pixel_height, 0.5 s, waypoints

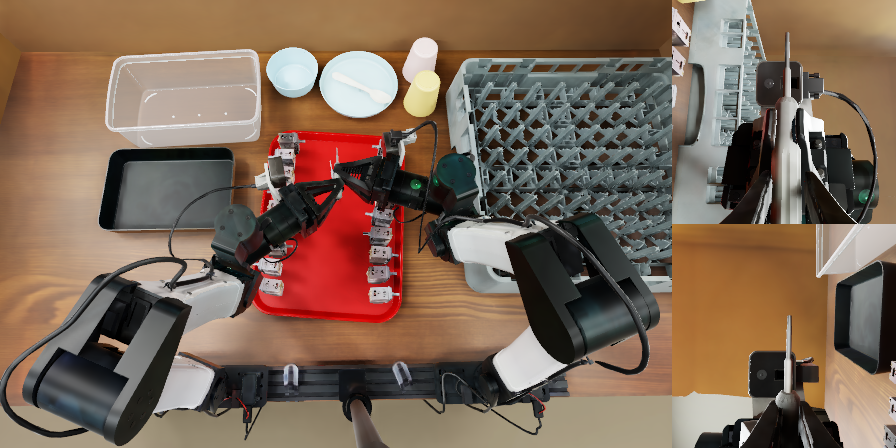R 10 595 288, -95 2 30, 2 100 -1, 10. L 1 593 258, 81 2 59, 1 -100 1, 17. Camera 787, 0 95 31, 100 0 0

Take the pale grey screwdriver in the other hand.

R346172193501501499490 L332190195500500500518
